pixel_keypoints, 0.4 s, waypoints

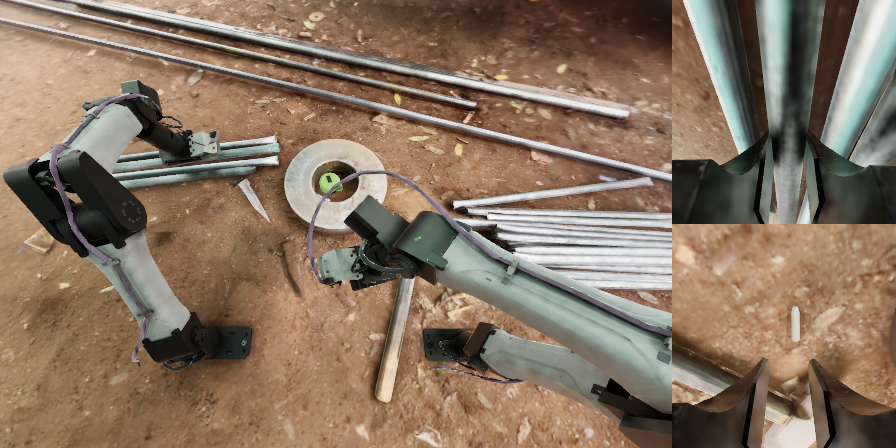R 81 103 525, -32 39 86, -26 -91 32, 32. L -473 -199 694, -1 9 100, 16 98 -9, 23. Camera 612, 0 -33 -94

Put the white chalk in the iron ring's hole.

R556545569537582559529547561 L319379500350410502349401499
